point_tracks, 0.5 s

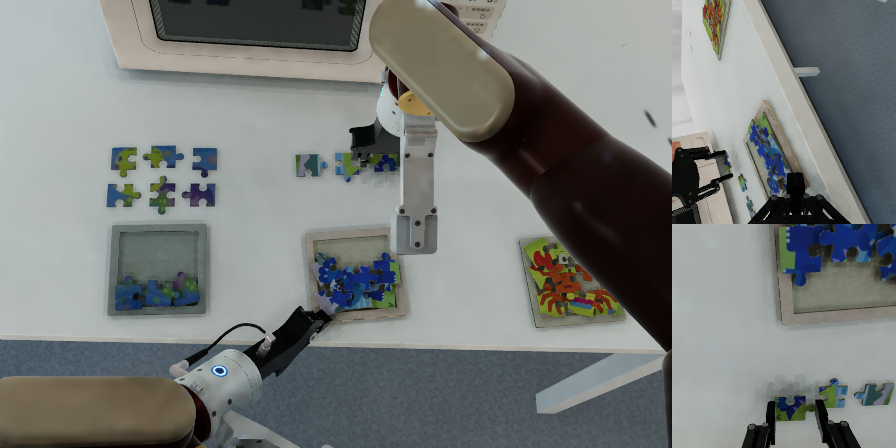R 56 -80 963, -10 25 96, -99 3 -11, 38. L -15 107 900, 55 -29 78, -44 69 57, 0. Camera 892, 8 -36 -93
0: (400.6, 120.0, 0.847)
1: (406.7, 156.7, 0.966)
2: (359.0, 157.8, 0.960)
10: (254.9, 365.8, 0.806)
11: (318.4, 325.2, 0.905)
12: (326.0, 314.1, 0.894)

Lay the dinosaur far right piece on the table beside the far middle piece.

0: (401.1, 123.6, 0.860)
1: (413.0, 159.3, 0.980)
2: (353.8, 160.1, 0.972)
